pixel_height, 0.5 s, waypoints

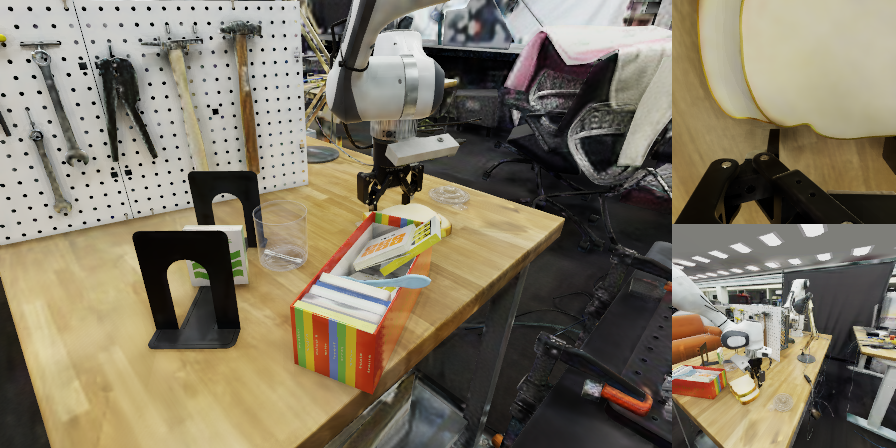R 110 380 736, 1 100 -1, -90 1 -43, 76. Camera 392, 0 48 88, 100 1 0

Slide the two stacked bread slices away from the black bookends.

R400224020501448501499
